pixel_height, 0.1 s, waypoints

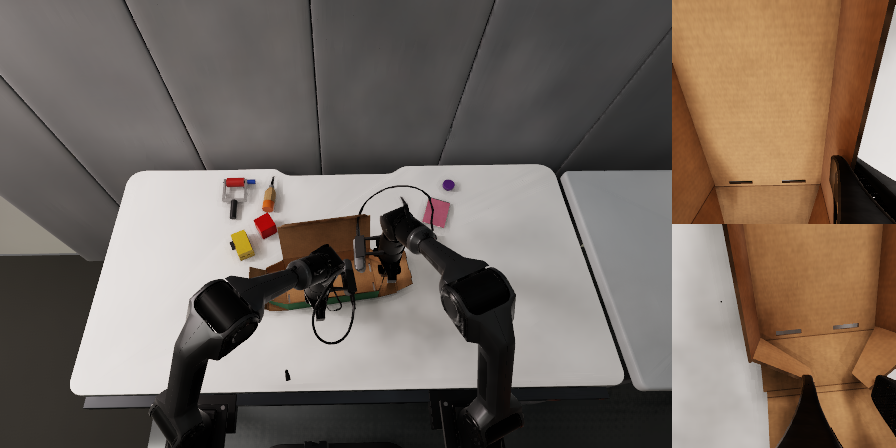R 133 959 416, -4 100 1, -3 -1 100, 45. L -48 974 325, -15 99 -2, 15 0 -99, 2. Camera 1025, 1 87 49, 100 -1 0

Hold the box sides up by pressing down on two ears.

R384267062498500500501 L313301049500500500498
